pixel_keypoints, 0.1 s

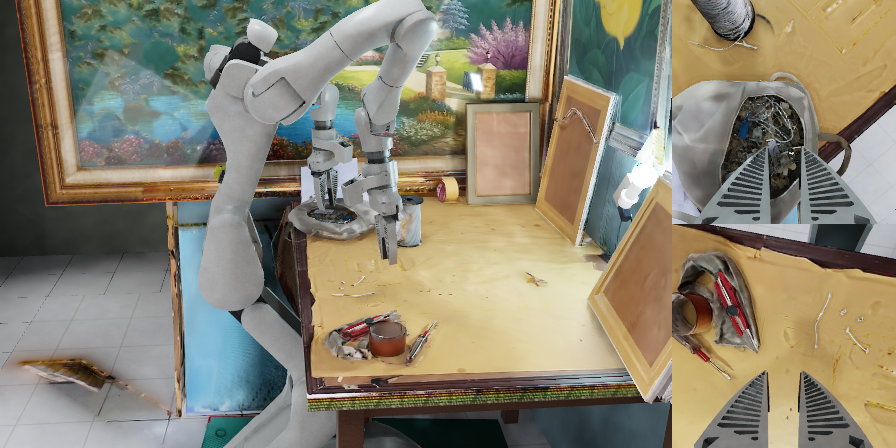R 129 79 1817, 12 96 27, -29 -22 93, 41. L -28 -63 2273, 3 93 38, -64 31 -71, 39. Base. Camera 823, 0 -94 -34

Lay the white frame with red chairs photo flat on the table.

R555474493569550490557540494 L490414500484474499498464501 B500500500
